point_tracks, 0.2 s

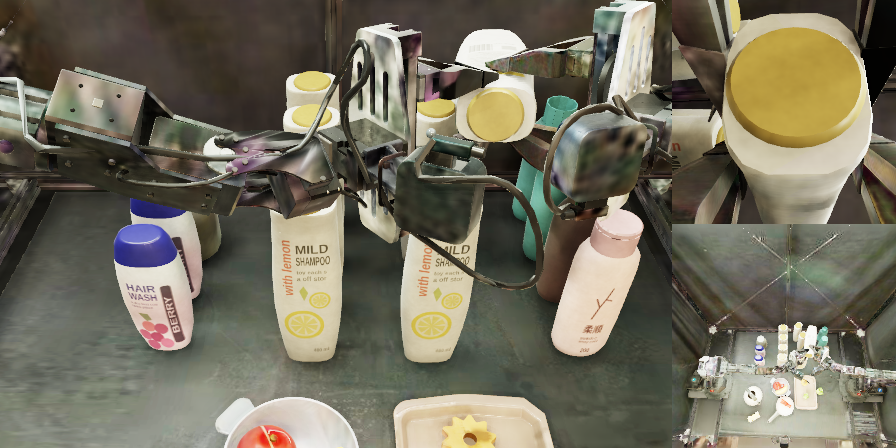R 133 -104 527, -74 -26 62, -9 -88 -47, 39. L 115 -91 505, 86 -27 43, -3 -87 -49, 37. Camera 577, -1 -75 -66
0: (653.4, 119.2, 0.453)
1: (498.1, 130.0, 0.541)
2: (500.4, 59.7, 0.513)
10: (352.3, 139.9, 0.453)
11: (486.8, 70.8, 0.491)
12: (480.5, 140.9, 0.519)

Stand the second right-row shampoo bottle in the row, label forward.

0: (653.6, 119.4, 0.453)
1: (499.0, 107.8, 0.532)
2: (499.8, 83.8, 0.522)
10: (352.3, 139.9, 0.453)
11: (487.8, 60.7, 0.487)
12: (479.8, 149.8, 0.522)
